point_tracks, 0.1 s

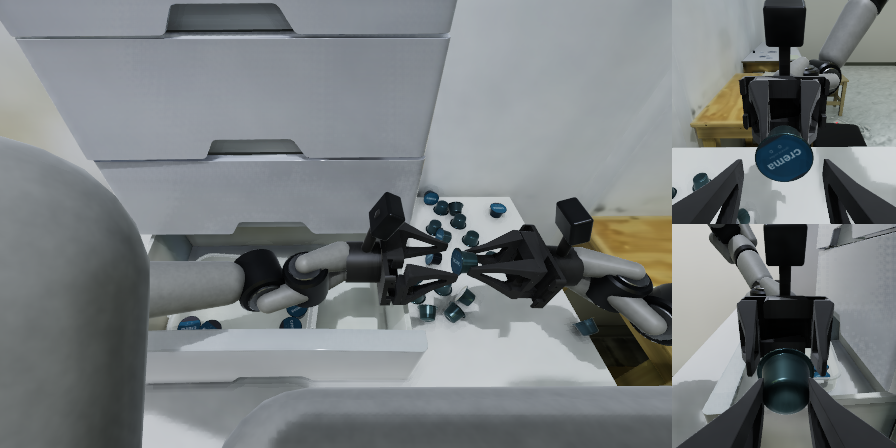R 190 53 457, -100 -4 -5, 0 -72 69, 26. L 148 52 456, 100 0 1, 1 72 -70, 51. Base. Camera 589, 0 -70 -72
0: (557.8, 266.0, 0.463)
1: (478.8, 276.9, 0.441)
2: (469.0, 249.8, 0.473)
10: (356.4, 261.8, 0.455)
11: (450.0, 283.7, 0.431)
12: (437.9, 242.6, 0.481)
base: (0.000, 0.000, 0.000)

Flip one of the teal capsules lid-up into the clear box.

0: (557.9, 265.9, 0.463)
1: (478.6, 276.1, 0.442)
2: (469.2, 250.3, 0.472)
10: (360.5, 261.6, 0.454)
11: (454.5, 283.8, 0.430)
12: (441.9, 242.1, 0.481)
